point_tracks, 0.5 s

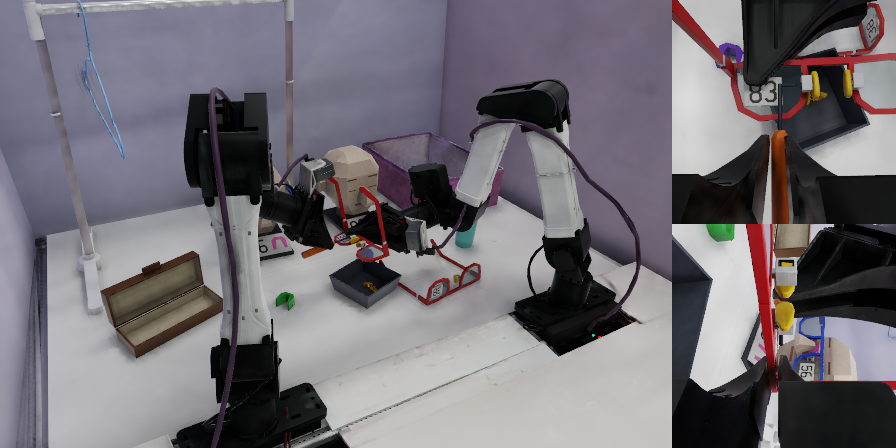R 35 23 1007, -89 34 -31, -20 -89 -40, 4. L -16 30 972, 84 24 49, 42 29 -86, 12. Camera 610, 1 -87 -49
0: (403.1, 215.5, 1.043)
1: (354.3, 240.5, 1.012)
2: (352.1, 230.1, 1.002)
10: (272.8, 224.6, 0.914)
11: (331.1, 241.8, 0.958)
12: (324.5, 236.6, 0.986)

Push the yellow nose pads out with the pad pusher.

0: (403.1, 215.7, 1.043)
1: (354.2, 239.8, 1.011)
2: (352.3, 231.2, 1.003)
10: (273.5, 225.8, 0.909)
11: (330.9, 241.9, 0.958)
12: (326.7, 238.6, 0.976)
